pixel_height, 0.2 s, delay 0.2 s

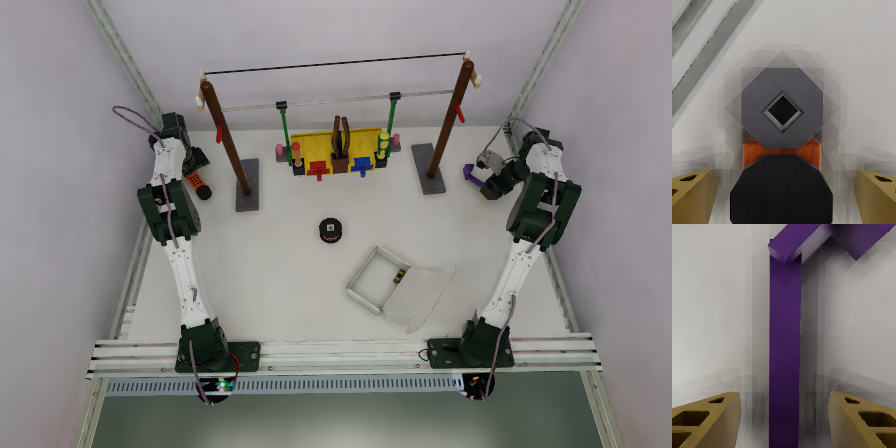R 449 930 653, -27 93 24, 68 1 74, 42. L -479 937 734, -24 92 31, 80 0 61, 70. Camera 950, -1 87 50, 100 1 0

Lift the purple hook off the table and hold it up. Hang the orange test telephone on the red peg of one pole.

R488188018500500500458 L189170014501500500430
